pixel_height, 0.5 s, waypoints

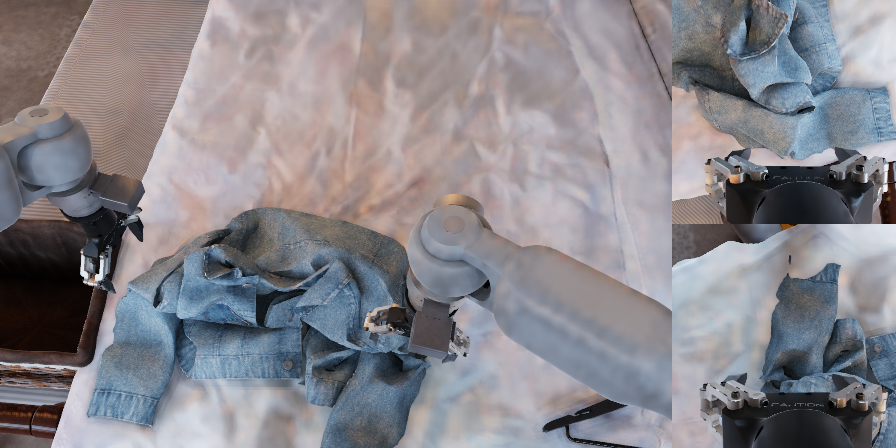R 110 811 342, -5 100 2, -97 -5 25, 101. L -344 809 492, 2 100 2, -25 3 -97, 101. Camera 990, 0 81 58, 100 0 0

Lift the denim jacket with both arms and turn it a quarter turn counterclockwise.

R401350174500500499500 L135260177500500500500
